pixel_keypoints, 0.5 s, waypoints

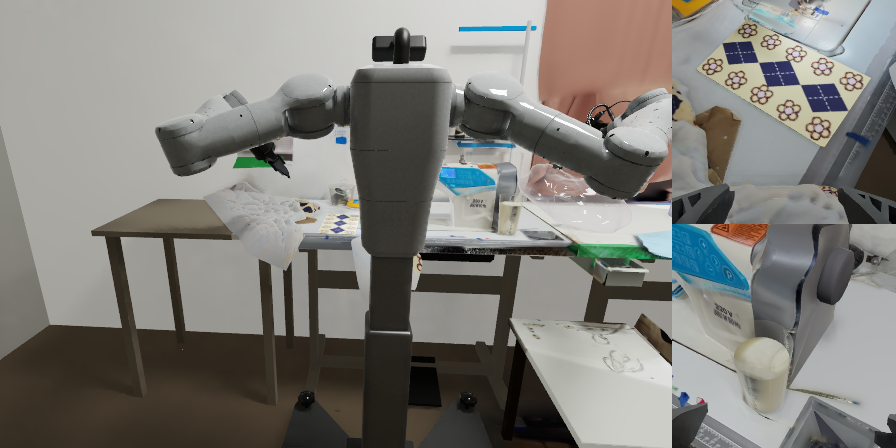R 678 -169 1151, -32 34 89, 92 -13 38, 79. L -167 -161 1266, 52 63 58, 46 37 -81, 48. Camera 439, 0 -95 -30

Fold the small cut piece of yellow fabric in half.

L480434568494487542495481532
